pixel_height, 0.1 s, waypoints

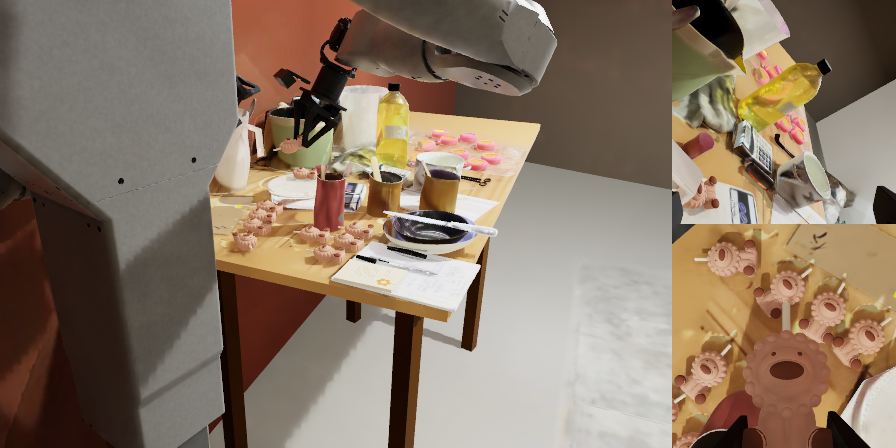R -64 297 1099, -44 87 -22, -42 2 91, 36. L -189 252 1200, 62 12 77, 53 -79 -30, 89. Camera 475, 0 40 92, 100 -1 0

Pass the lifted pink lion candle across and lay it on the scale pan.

R304139178501502500493 L255105233533524530500
